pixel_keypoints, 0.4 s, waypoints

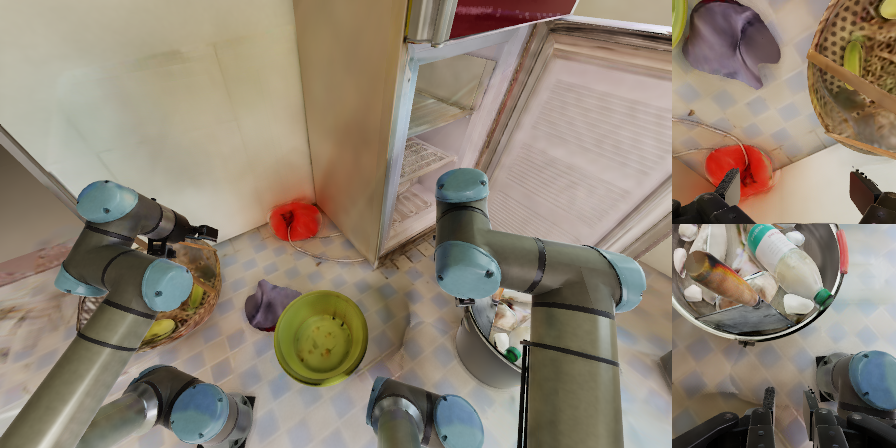R 284 169 584, 29 74 61, -13 66 -74, 25. L -393 42 732, 1 26 96, -100 1 1, 88. Camera 967, -2 -70 -72

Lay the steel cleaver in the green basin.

R607535576627566543640596499
